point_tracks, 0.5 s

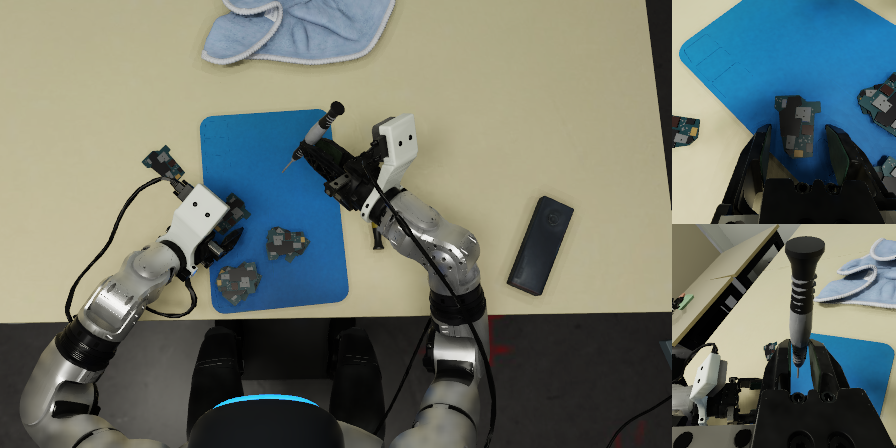R -29 -98 718, -71 -62 33, 66 -42 63, 14. L -163 -7 845, 42 -41 81, 76 65 -6, 47. Camera 855, 9 -18 -98
0: (383.5, 203.7, 0.678)
1: (303.1, 149.6, 0.707)
2: (321.6, 140.6, 0.729)
10: (171.5, 256.9, 0.747)
11: (241.8, 234.6, 0.843)
12: (207.6, 204.6, 0.847)

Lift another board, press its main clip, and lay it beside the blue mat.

0: (383.5, 203.7, 0.678)
1: (307.0, 147.6, 0.712)
2: (318.0, 142.3, 0.724)
10: (171.2, 255.0, 0.743)
11: (242.4, 230.8, 0.836)
12: (208.2, 200.8, 0.840)
